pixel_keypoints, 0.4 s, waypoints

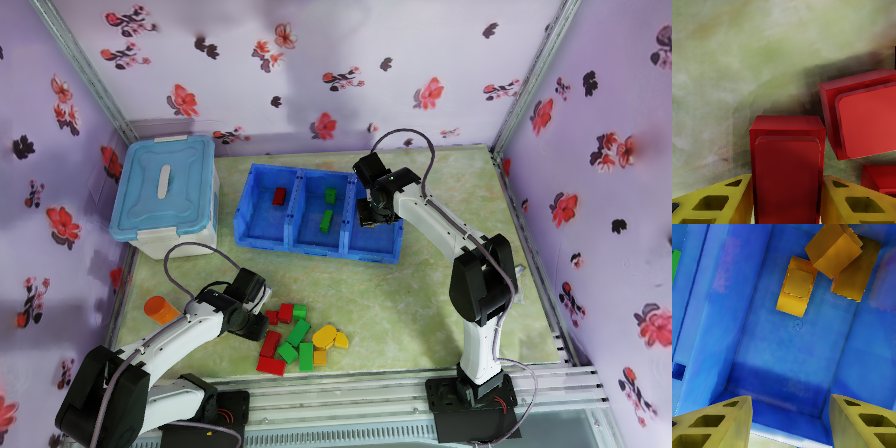R 102 -18 965, -3 21 98, 98 -17 7, 38. L -210 260 940, 6 39 92, 95 27 -18, 31. Camera 953, -2 -53 -85

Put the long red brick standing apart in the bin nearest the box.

R542545428520573422535554438 L393604411415624423407620418
